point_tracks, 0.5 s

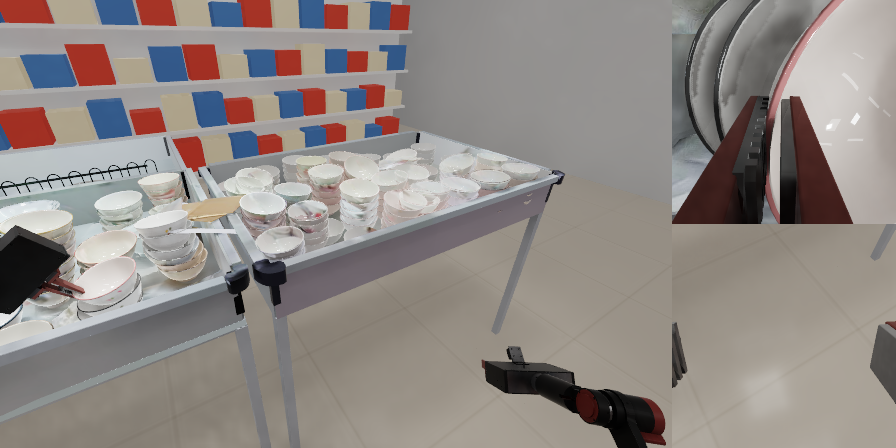R 409 350 792, 1 21 98, 100 3 -2, 70. L -550 142 674, 36 51 79, 62 -76 21, 4. Base. Camera 582, 0 -87 -50
0: (529.0, 378.0, 0.675)
1: (482.7, 364.6, 0.793)
2: (519.3, 365.8, 0.791)
10: (8.9, 269.2, 0.580)
11: (79.5, 287.0, 0.677)
12: (70.4, 296.3, 0.671)
base: (0.000, 0.000, 0.000)

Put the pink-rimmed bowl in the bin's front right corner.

0: (529.0, 378.0, 0.675)
1: (482.6, 364.6, 0.793)
2: (519.3, 365.8, 0.791)
10: (2.0, 243.9, 0.537)
11: (77.5, 267.6, 0.633)
12: (69.5, 275.6, 0.629)
base: (0.000, 0.000, 0.001)
